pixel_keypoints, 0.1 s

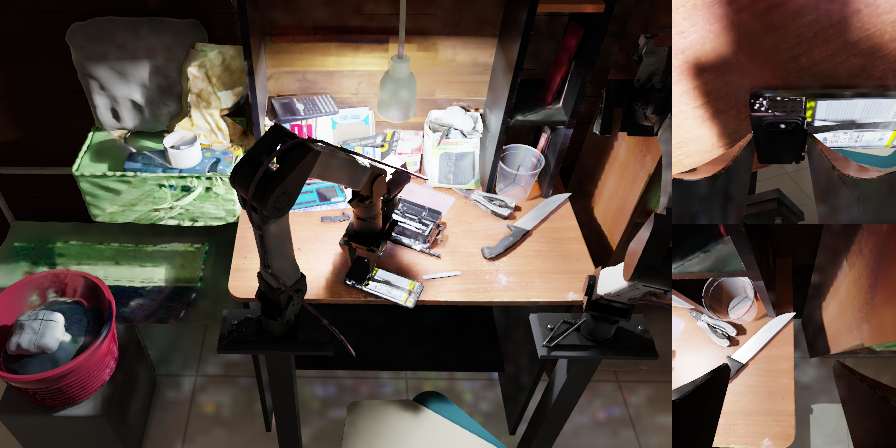R 550 -191 1184, -1 -22 98, 100 2 1, 87. L 57 81 1309, 8 60 80, 90 30 -32, 43. Camera 1033, 0 -70 -72

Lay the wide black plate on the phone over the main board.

R814359500 L525510509539567508515554507
